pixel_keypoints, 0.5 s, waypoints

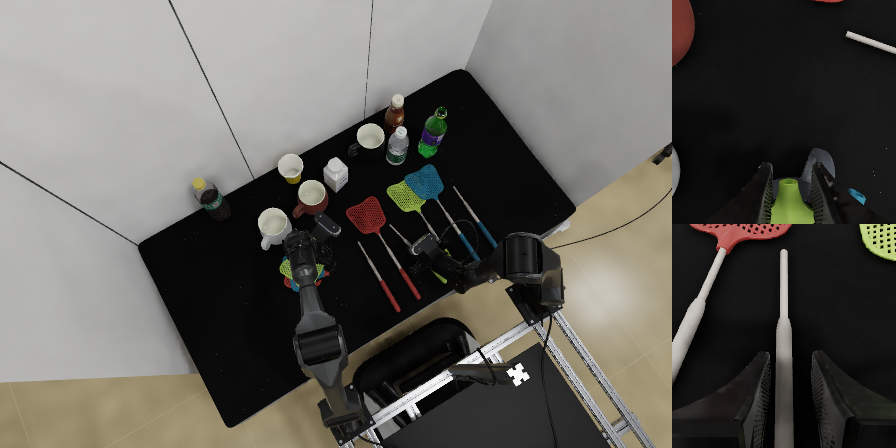R 230 67 1387, -48 -35 81, 76 -63 18, 23. L -48 70 1295, 17 10 98, 75 63 -20, 21. Camera 1362, -1 -29 -96

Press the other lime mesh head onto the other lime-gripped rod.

R603559501574538502578532500 L473535500485541502480534499
